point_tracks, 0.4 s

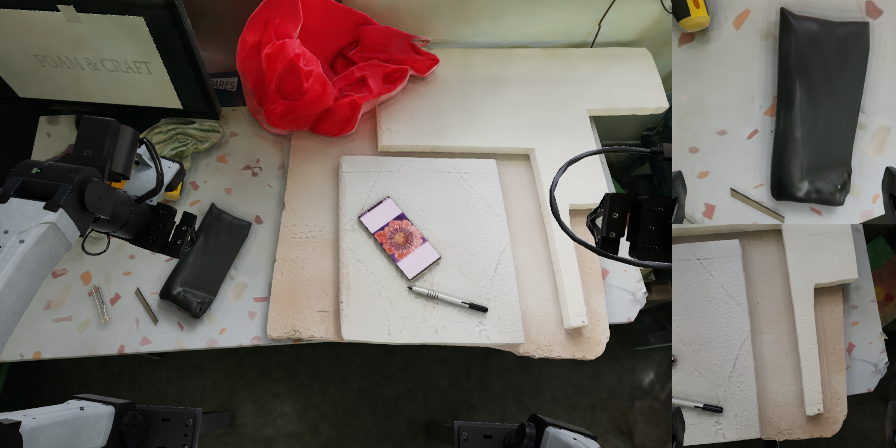R 357 0 538, 4 -10 99, 100 8 -3, 98. L -273 8 711, 8 18 98, 95 29 -13, 98. Camera 805, 0 -37 -93
0: (717.9, 236.6, 0.419)
1: (586.5, 219.9, 0.540)
2: (687.9, 227.5, 0.536)
10: (119.8, 213.7, 0.593)
11: (196.0, 240.4, 0.703)
12: (128.4, 218.0, 0.719)

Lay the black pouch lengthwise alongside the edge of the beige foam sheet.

10: (165.7, 228.8, 0.652)
11: (224.2, 261.9, 0.758)
12: (163.6, 234.1, 0.775)
